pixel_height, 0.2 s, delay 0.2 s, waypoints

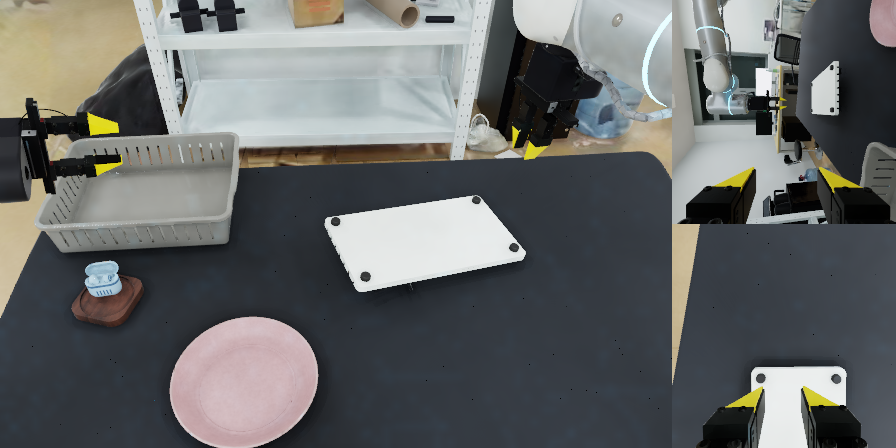R 298 548 738, -13 99 -5, 35 -1 -94, 27. L -311 446 622, 93 17 33, -17 98 -5, 46. Camera 704, -1 70 72, 100 1 0

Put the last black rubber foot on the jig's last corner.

R530143167501500500499 L113144258501500499501
